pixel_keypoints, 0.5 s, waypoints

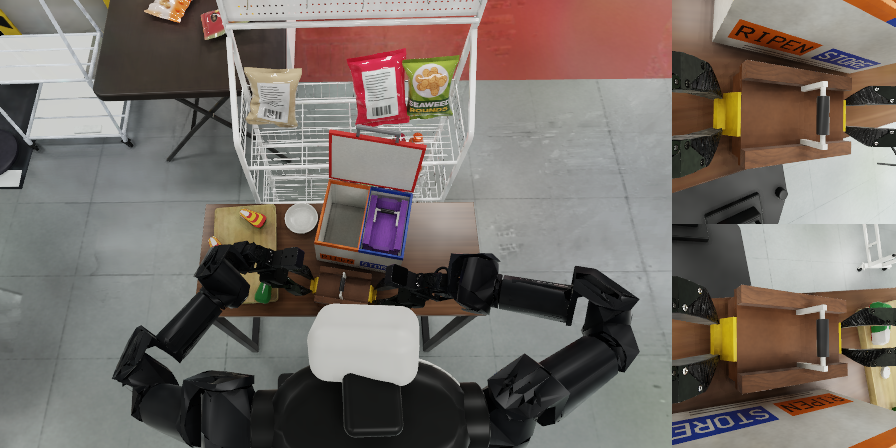R 114 200 1314, -58 21 79, 17 -91 37, 32. L -75 171 1325, 59 39 70, -16 91 -38, 32. Camera 1347, -1 -38 -93

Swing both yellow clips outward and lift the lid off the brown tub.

R556592480541611498543600489 L458569475472594498473584489
